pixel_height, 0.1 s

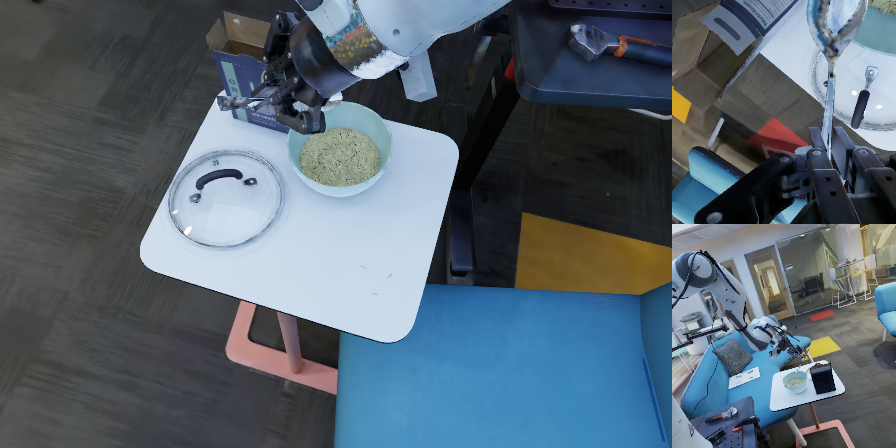R -81 396 365, -59 76 25, 23 46 -86, 10. Camera 573, 1 89 45, 100 -1 0

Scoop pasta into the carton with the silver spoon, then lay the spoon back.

R266098168493512512490
